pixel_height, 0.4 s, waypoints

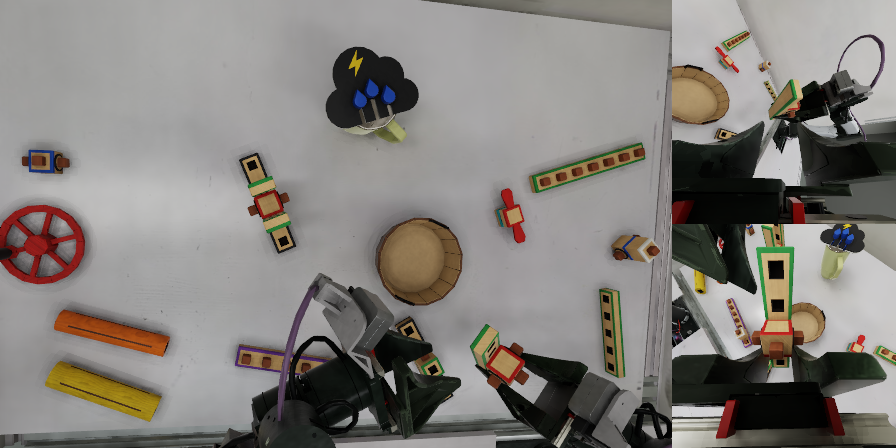R 286 493 -204, -72 44 53, 63 10 77, 31. L 186 449 -181, 93 11 35, 26 -88 -40, 50. Camera 702, 16 98 -6, 99 -16 0

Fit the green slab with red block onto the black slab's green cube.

R493379234512488508488 L434371257506509496501
